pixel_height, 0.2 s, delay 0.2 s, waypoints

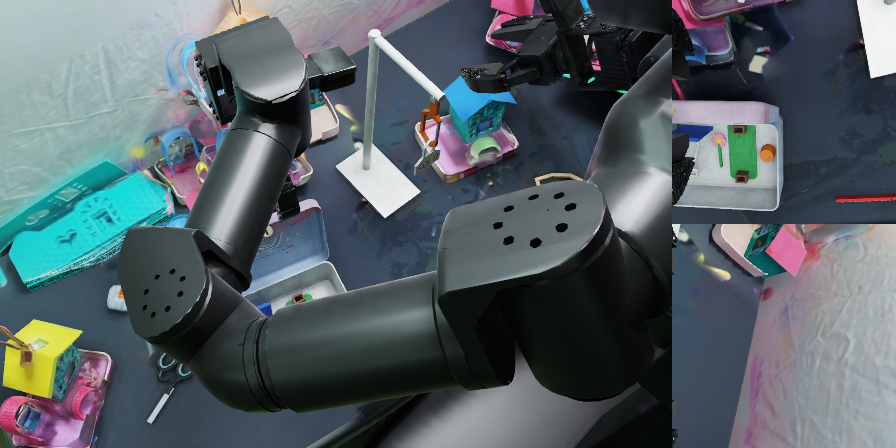R 213 904 777, -66 56 50, 61 2 79, 82. L -80 877 501, 10 98 -19, 42 -22 -88, 39. Camera 1084, 0 89 46, 100 0 0

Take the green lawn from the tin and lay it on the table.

L278199207499500499501
